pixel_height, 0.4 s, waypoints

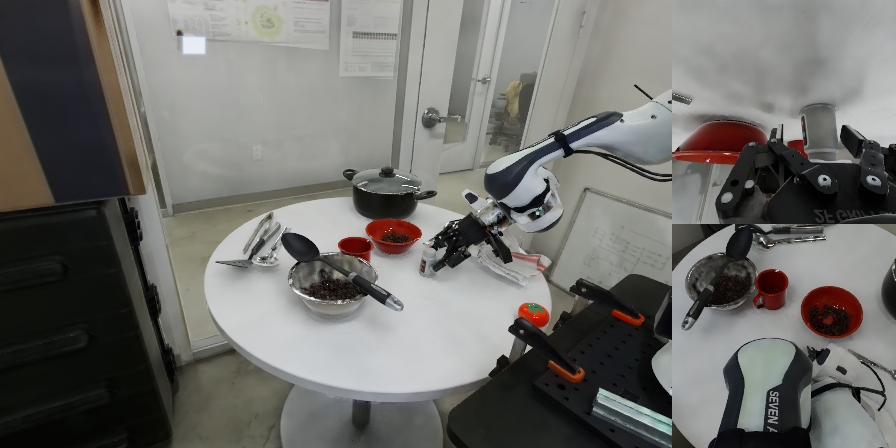R 248 490 788, -71 70 2, -3 0 -100, 73. Camera 520, 0 44 90, 100 -1 0

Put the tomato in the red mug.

R458253084479522465501
